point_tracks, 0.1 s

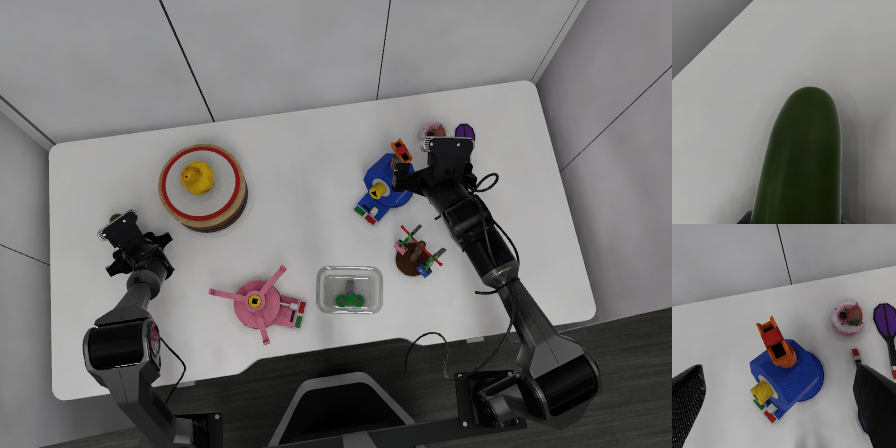R 156 -109 1032, -18 -48 86, 98 -1 20, 89. L -447 54 1258, -47 -11 88, 78 -52 35, 43. Camera 1257, 0 -27 -96
0: (445.1, 192.7, 0.929)
1: (393.4, 163.8, 1.021)
2: (450.5, 164.2, 1.043)
10: (143.2, 256.9, 1.153)
11: (146.7, 240.7, 1.269)
12: (121.1, 255.8, 1.247)

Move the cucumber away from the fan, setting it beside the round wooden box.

0: (445.1, 192.7, 0.929)
1: (393.1, 163.9, 1.021)
2: (450.6, 164.3, 1.043)
10: (144.6, 257.9, 1.154)
11: (145.6, 242.8, 1.269)
12: (124.7, 256.0, 1.251)
